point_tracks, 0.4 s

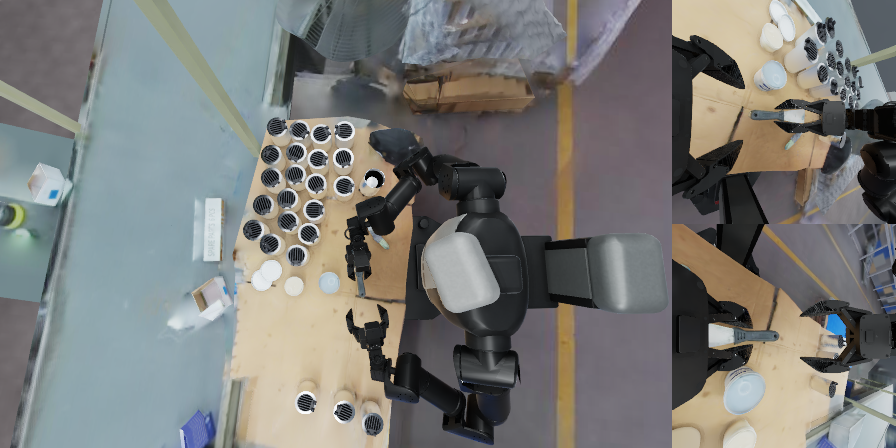R 92 209 1243, 10 76 64, -99 14 -2, 32. L 105 303 1198, -10 -57 82, 99 -15 1, 92. Camera 1425, 0 -12 -99
0: (358.1, 256.6, 1.166)
1: (366.3, 277.1, 1.244)
2: (353.1, 279.0, 1.243)
10: (370.1, 332.6, 1.100)
11: (379.0, 303.0, 1.198)
12: (349.4, 307.7, 1.197)

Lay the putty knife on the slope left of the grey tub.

0: (358.0, 256.5, 1.166)
1: (363.3, 277.5, 1.244)
2: (356.2, 278.5, 1.243)
10: (370.2, 331.8, 1.098)
11: (379.2, 302.5, 1.198)
12: (349.4, 307.1, 1.196)
